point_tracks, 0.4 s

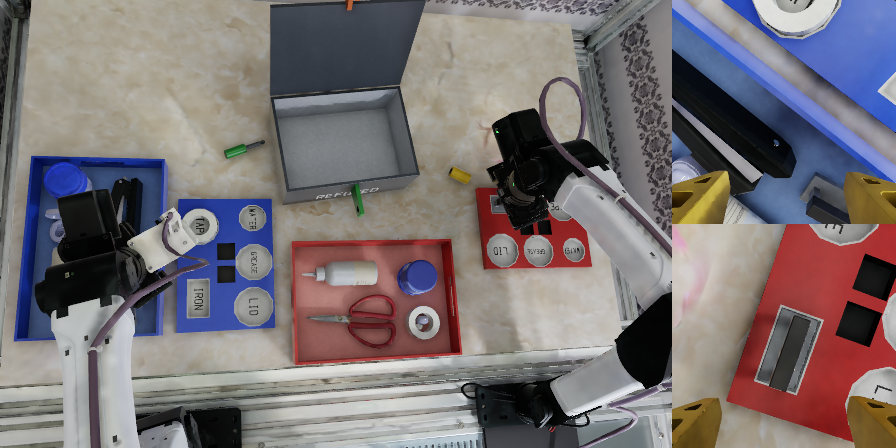R 322 -49 888, 19 10 98, 38 91 -17, 63. L -296 56 732, -16 -3 99, 58 81 12, 56. Camera 860, 19 -21 -96
0: (524.7, 185.8, 0.771)
1: (502.5, 176.9, 0.895)
2: (522.4, 217.9, 0.881)
10: (116.6, 271.8, 0.614)
11: (154.6, 281.4, 0.737)
12: (123.1, 241.2, 0.727)

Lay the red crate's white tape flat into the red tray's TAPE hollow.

0: (524.1, 200.8, 0.747)
1: (493.4, 193.1, 0.872)
2: (526.4, 229.8, 0.856)
10: (84.4, 306.4, 0.596)
11: (132.6, 292.9, 0.721)
12: (90.3, 260.9, 0.702)
